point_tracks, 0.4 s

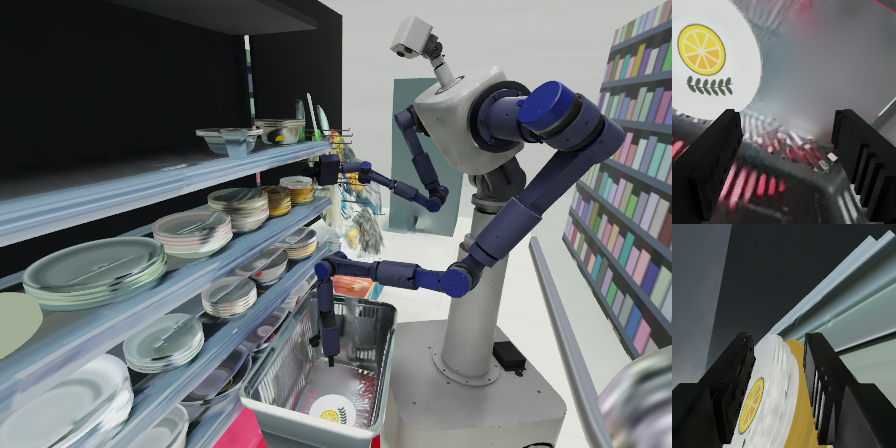R -135 -222 1421, -96 15 -24, -10 62 78, 22. L -18 398 975, 6 96 28, -16 -26 95, 40. Camera 377, 0 -94 -34
0: (331.6, 170.0, 1.449)
1: (305.1, 169.4, 1.405)
2: (304.9, 176.5, 1.437)
10: (327.3, 322.1, 0.942)
11: (328.6, 351.0, 1.004)
12: (331.5, 364.1, 0.947)

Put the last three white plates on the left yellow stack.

0: (331.5, 170.0, 1.449)
1: (305.1, 169.4, 1.405)
2: (304.9, 176.6, 1.437)
10: (331.0, 342.7, 0.941)
11: (331.5, 375.0, 0.987)
12: (332.1, 387.6, 0.928)
